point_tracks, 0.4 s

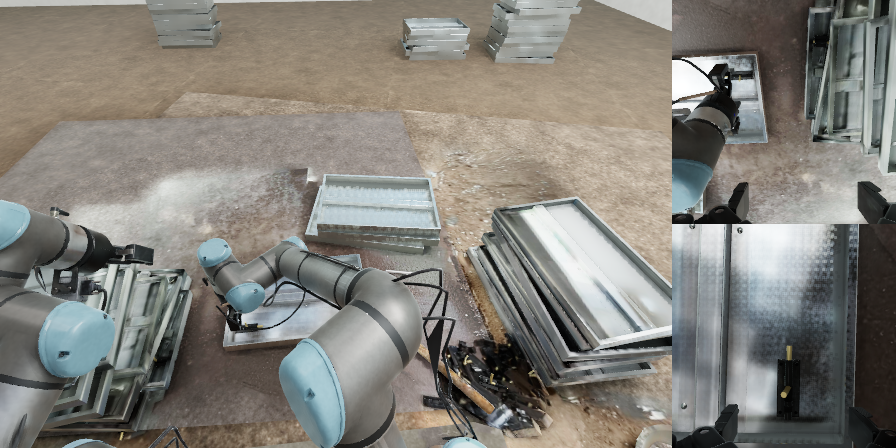R -289 279 995, 0 69 72, 11 72 -69, 87. L -437 80 689, -2 25 97, -100 6 -4, 88. Camera 1001, 0 -69 -72
0: (232.4, 294.1, 0.909)
1: (243.1, 299.9, 1.032)
2: (240.0, 331.9, 0.958)
10: (89.2, 252.1, 0.573)
11: (103.5, 263.5, 0.687)
12: (155.4, 260.1, 0.691)

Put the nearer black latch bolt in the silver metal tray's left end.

0: (231.7, 293.0, 0.904)
1: (242.4, 298.7, 1.027)
2: (239.3, 330.9, 0.954)
